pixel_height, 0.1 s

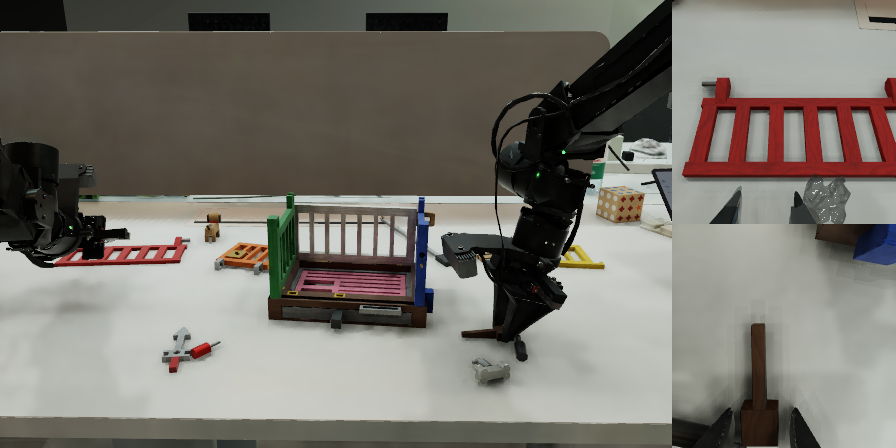R 199 328 593, -26 97 -2, -6 0 100, 30. L -368 296 774, -6 50 86, 100 1 7, 25. Camera 343, 0 32 95, 100 0 0

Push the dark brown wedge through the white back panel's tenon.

R505327014500500500496 L085246047500500500501
